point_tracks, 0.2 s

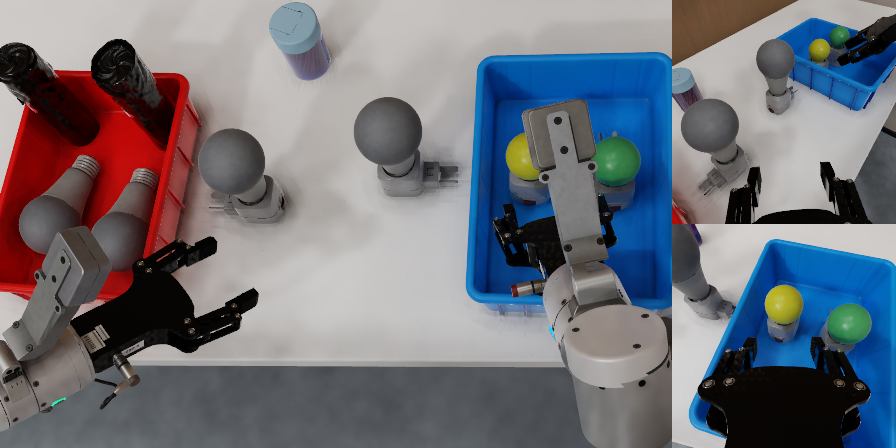R 181 -14 829, 2 -43 90, 96 -23 -13, 54. L -97 44 835, 78 -40 47, 60 68 -42, 57. Camera 870, -21 -35 -91
0: (574.7, 274.9, 0.720)
1: (503.8, 218.0, 0.833)
2: (588.7, 197.9, 0.824)
10: (100.0, 338.6, 0.779)
11: (249.1, 306.8, 0.819)
12: (200.0, 244.6, 0.851)

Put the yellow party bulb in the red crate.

0: (574.7, 274.8, 0.720)
1: (504.4, 217.8, 0.833)
2: (588.1, 198.0, 0.824)
10: (68.9, 316.0, 0.748)
11: (229.0, 323.4, 0.782)
12: (199.8, 244.5, 0.814)
